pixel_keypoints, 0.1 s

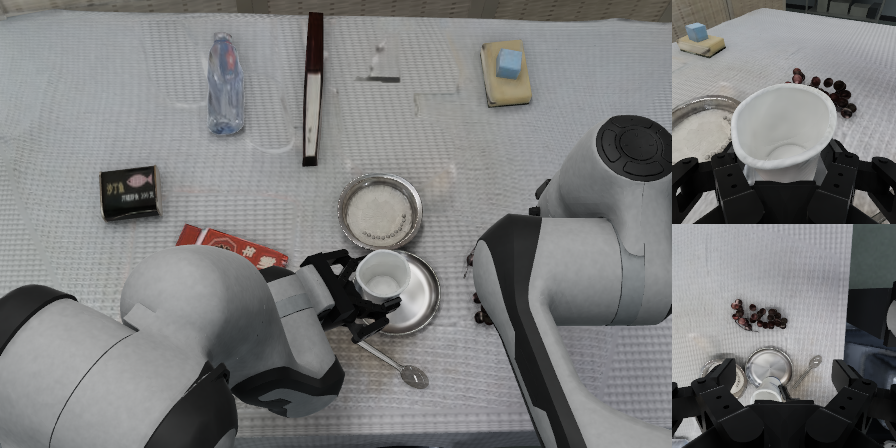R 249 45 1012, -2 33 94, -1 94 -33, 85. L 65 88 1241, 74 -21 63, 49 82 -30, 63. Camera 1285, 0 -35 -94

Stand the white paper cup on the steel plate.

L494620512566622513540556511
